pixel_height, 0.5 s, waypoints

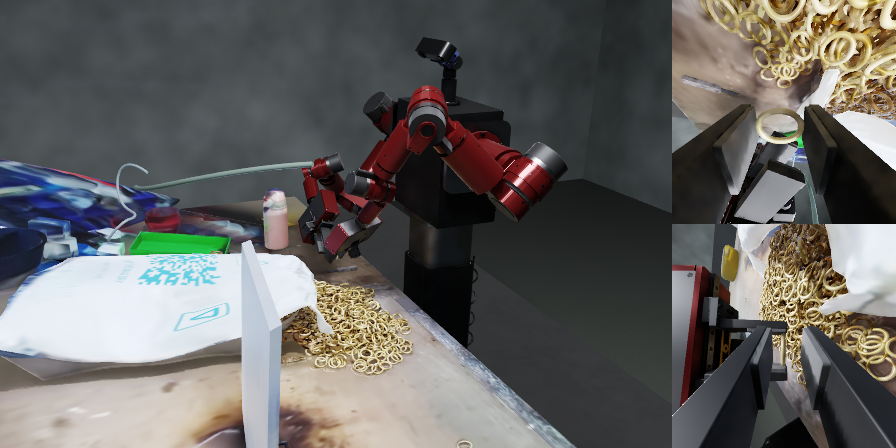R -31 703 1745, 20 53 -82, -47 79 40, 21. L -3 717 1720, -47 78 40, -65 0 -76, 32. Camera 847, 0 34 94, 100 0 0

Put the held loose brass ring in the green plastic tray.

R329250136500500500479 L335254130500500500489
